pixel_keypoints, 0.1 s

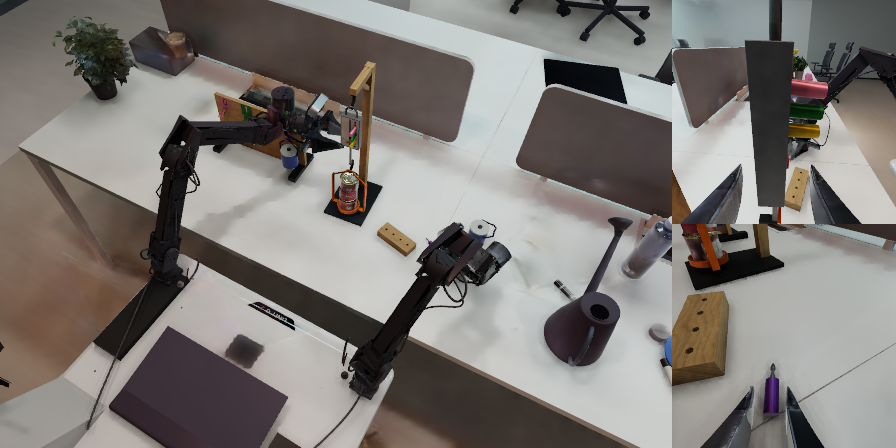R 283 63 1427, -52 -36 77, 83 -43 35, 23. L 19 -221 1306, 91 33 -24, -41 71 -58, 46. Camera 1189, 0 -60 -80

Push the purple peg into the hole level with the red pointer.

R627561504593538506602531504 L467355500502386500512363500
